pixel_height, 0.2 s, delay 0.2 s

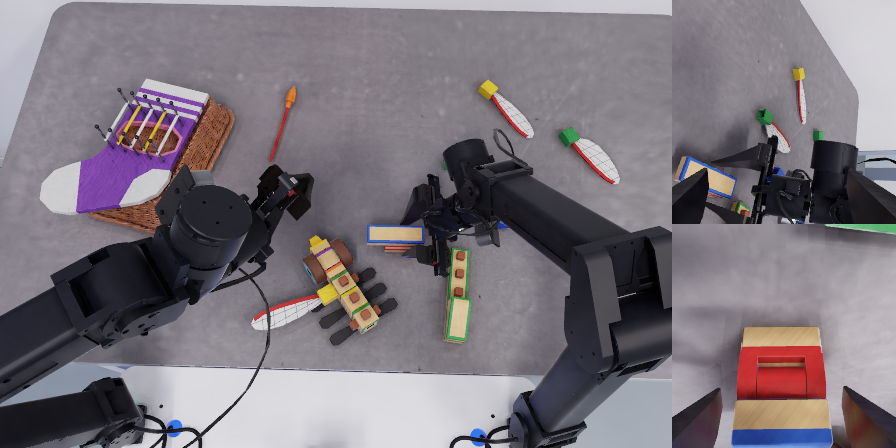R 121 796 315, -51 86 0, -2 -1 -100, 57. L -52 549 273, 49 50 71, 56 -81 18, 65. Camera 824, 0 92 39, 100 0 0

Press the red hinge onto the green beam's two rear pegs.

R403240021500500500461 L293196275500500500501
